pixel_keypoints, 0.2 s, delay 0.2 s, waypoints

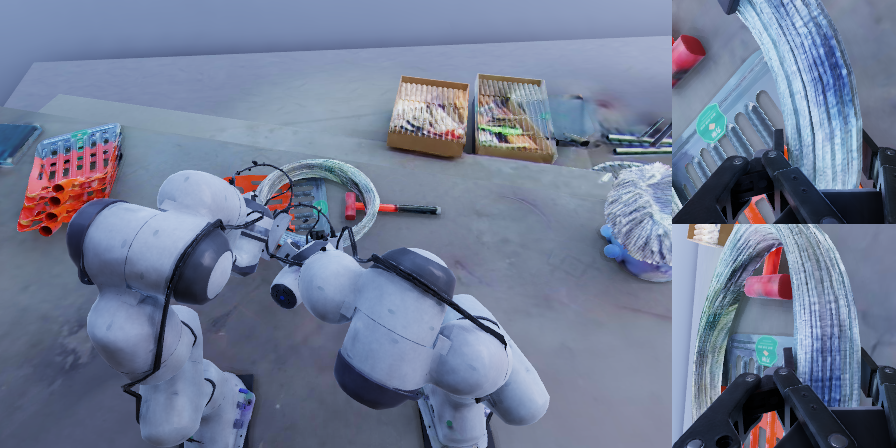R -28 58 1165, 27 -32 91, 15 95 29, 48. L -158 43 1181, 45 24 86, -46 89 0, 54. Camera 1093, -2 -56 -83

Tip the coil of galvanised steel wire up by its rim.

R479543484490515493492530483 L414507482439524483442511482
